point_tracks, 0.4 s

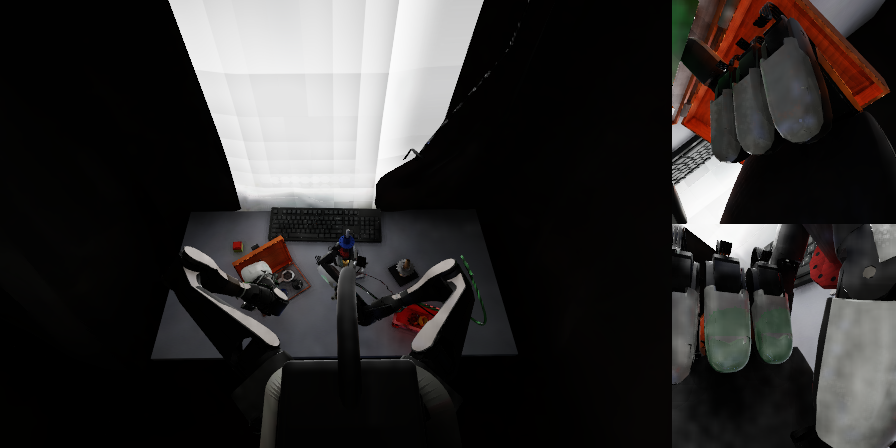R 35 75 1163, 36 -61 70, 93 32 -20, 21, tips 38 93 75, 40 49 83, 18 74 8, 34 71 -5, 48 69 -18. L -247 230 1230, 33 30 90, -60 -66 44, 17, tips 30 -90 87, 32 -50 93, 16 -73 20, 28 -76 2, 48 -71 -4. Camera 1170, 0 -55 -83
0: (333.3, 270.9, 1.078)
1: (340.6, 243.9, 1.167)
2: (351.7, 247.9, 1.159)
3: (0.038, 0.093, 0.075)
4: (0.040, 0.049, 0.083)
5: (0.018, 0.074, 0.008)
6: (0.034, 0.071, -0.005)
7: (0.048, 0.069, -0.018)
10: (249.3, 282.8, 1.122)
11: (265.1, 283.9, 1.238)
12: (270.4, 291.6, 1.222)
13: (0.030, -0.090, 0.087)
14: (0.032, -0.050, 0.093)
15: (0.016, -0.073, 0.020)
16: (0.028, -0.076, 0.002)
17: (0.048, -0.071, -0.004)

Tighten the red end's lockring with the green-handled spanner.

0: (333.2, 271.3, 1.080)
1: (342.8, 244.9, 1.166)
2: (349.2, 247.1, 1.161)
4: (0.040, 0.049, 0.082)
10: (249.3, 282.8, 1.122)
11: (266.3, 285.6, 1.234)
12: (269.1, 289.8, 1.225)
